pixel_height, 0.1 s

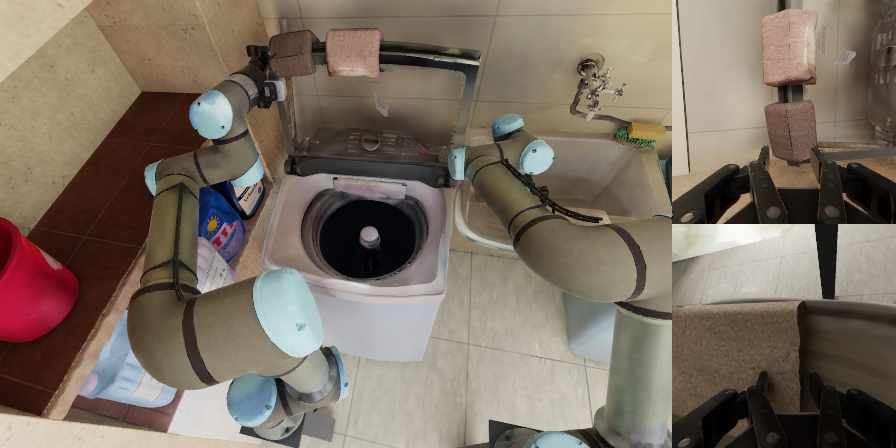R 447 958 603, 29 88 -38, -93 34 9, 51. L -221 505 803, 20 31 93, -7 95 -31, 50. Camera 1047, -11 83 55, 99 13 0

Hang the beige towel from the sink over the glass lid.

R525219086500500500499 L273067542500500500501
